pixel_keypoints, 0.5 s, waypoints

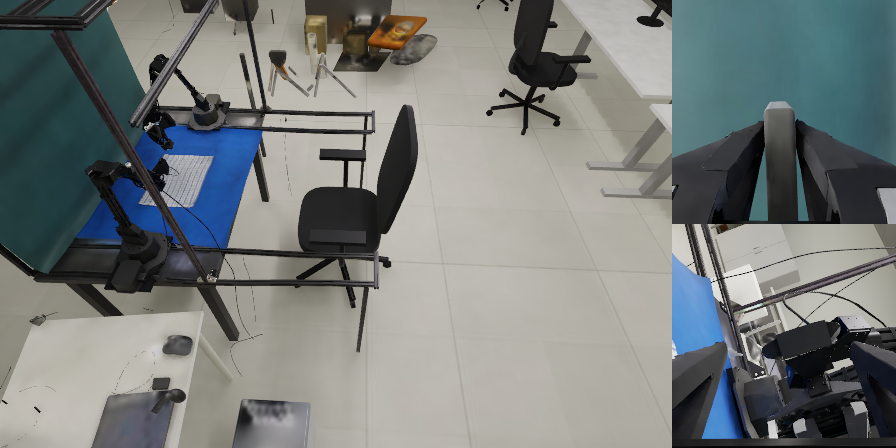R -827 -398 1783, 69 48 -55, -31 -49 -81, 66. L -939 -249 1655, -85 -41 33, 2 61 79, 14. Camera 1326, 0 -62 -78

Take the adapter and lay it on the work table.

R312375488330400500324379501 L338428528329409536327404543
